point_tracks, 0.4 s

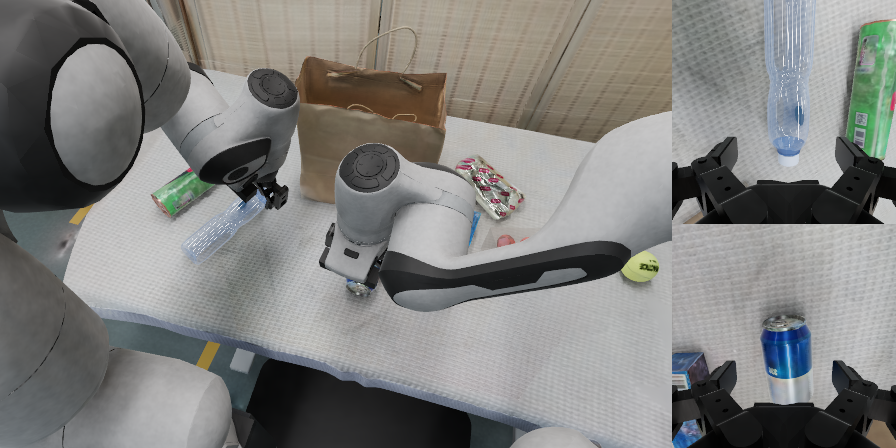R 55 72 797, 5 42 91, -91 -36 21, 85. L -168 -70 873, -26 34 90, -73 -68 6, 85. Camera 811, 1 -54 -84
0: (366.5, 237.3, 0.689)
1: (391.9, 273.6, 0.786)
2: (339.7, 252.4, 0.809)
10: (258.9, 161.3, 0.764)
11: (235.0, 171.9, 0.876)
12: (272.0, 207.0, 0.870)

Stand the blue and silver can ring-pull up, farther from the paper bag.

0: (365.4, 238.9, 0.691)
1: (391.3, 271.9, 0.791)
2: (337.8, 254.2, 0.810)
10: (256.6, 165.2, 0.777)
11: (233.1, 174.0, 0.888)
12: (269.2, 209.2, 0.884)
